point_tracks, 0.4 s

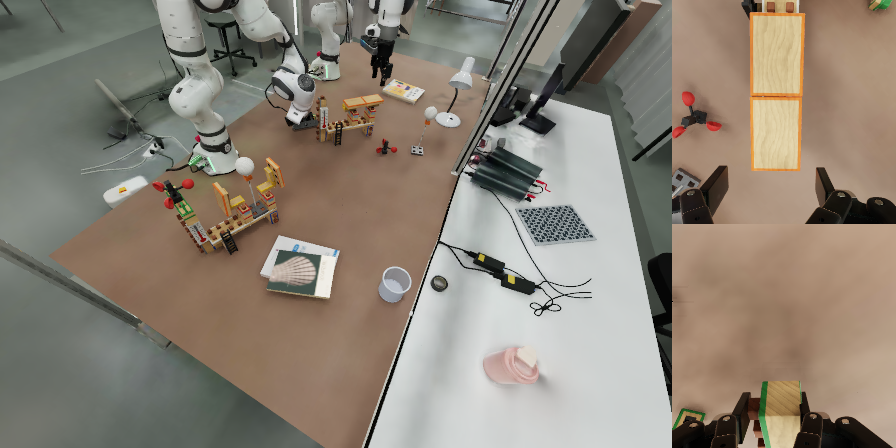R -198 -504 1369, -24 14 96, -91 30 -27, 44. L 196 -665 1243, -7 59 80, -39 -75 53, 76. Camera 860, 6 -60 -80
0: (300.0, 113.1, 1.254)
1: (303.2, 124.4, 1.378)
2: (291.4, 126.9, 1.360)
10: (383.7, 52.6, 1.147)
11: (373.4, 76.4, 1.268)
12: (383.2, 86.2, 1.218)

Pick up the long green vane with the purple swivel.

0: (299.1, 112.6, 1.246)
1: (298.4, 125.0, 1.364)
2: (294.1, 125.9, 1.357)
10: (383.7, 52.6, 1.147)
11: (373.4, 76.3, 1.268)
12: (383.2, 86.1, 1.218)
